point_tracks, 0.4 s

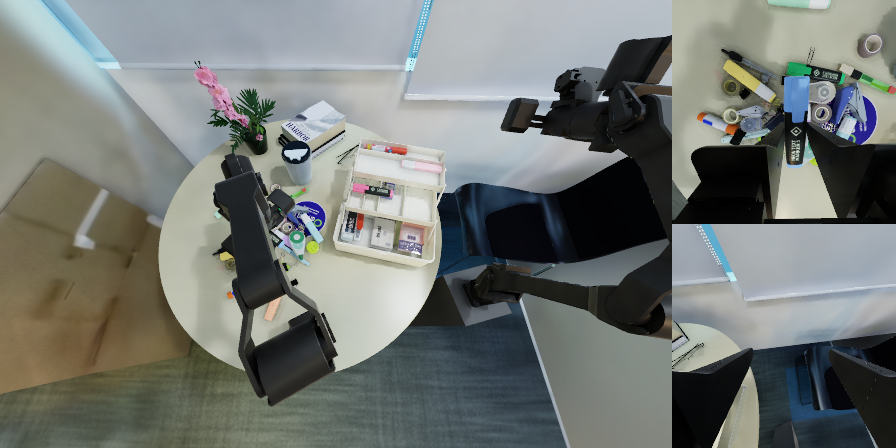R 451 -239 517, 10 -42 90, 99 15 -4, 86. L -188 21 586, -18 30 94, 58 -74 35, 21. Camera 652, 1 -42 -91
0: (575.5, 121.2, 0.408)
1: (507.1, 118.1, 0.519)
2: (553.6, 124.2, 0.515)
10: (258.1, 217.2, 0.474)
11: (270.1, 226.4, 0.593)
12: (259.4, 237.9, 0.579)

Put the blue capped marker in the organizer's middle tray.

10: (257.7, 214.9, 0.467)
11: (268.6, 225.8, 0.585)
12: (260.4, 234.8, 0.575)
